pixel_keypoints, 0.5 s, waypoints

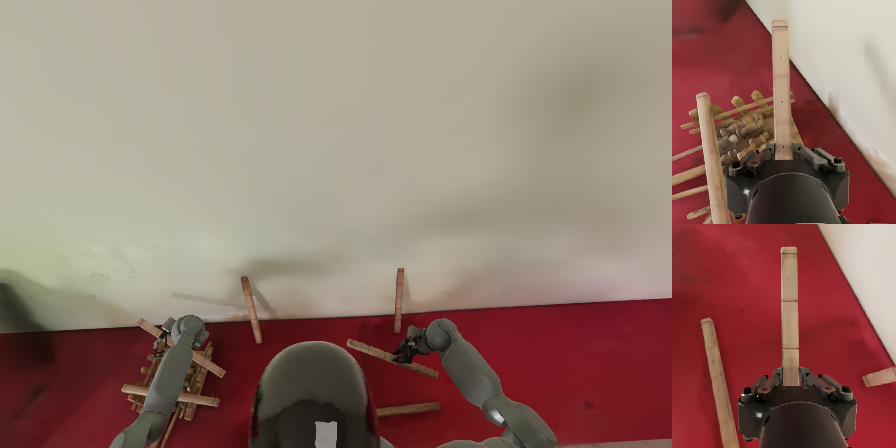R 220 514 1364, -42 53 74, 24 -72 65, 22. L -580 460 1329, -42 44 79, 42 -67 61, 22. Camera 1504, -4 -68 -74

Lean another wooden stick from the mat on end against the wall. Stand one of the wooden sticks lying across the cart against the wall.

R573669514548665524552657515 L375672521371657519364665529
